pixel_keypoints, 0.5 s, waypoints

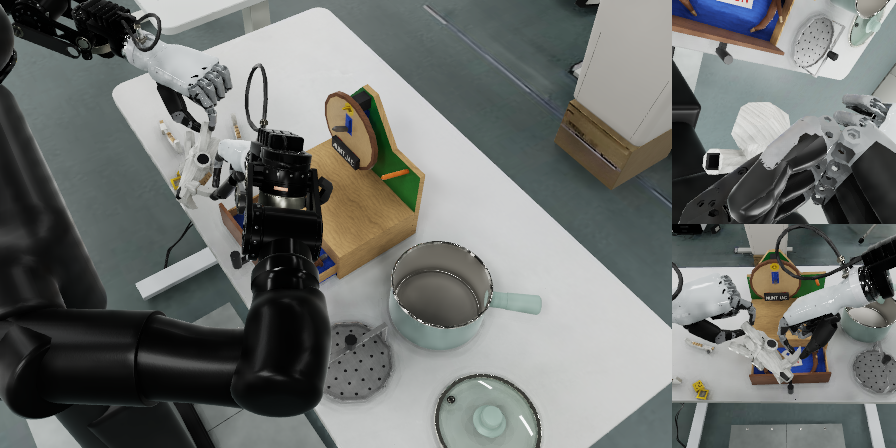R -187 -47 954, -82 40 41, -4 -75 66, 10, tips -66 138 176, -68 167 194, -65 125 143, -84 131 130, -103 137 119. L -202 -146 985, 27 95 17, 73 -9 -67, 16, tips 38 116 194, 42 167 209, 45 124 154, 66 127 145, 87 134 139. Camera 998, 0 -59 -81

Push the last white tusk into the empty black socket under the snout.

R448393475384464472386434481t500500500i500502500 L348247500376360506368363495t500500500i500500500
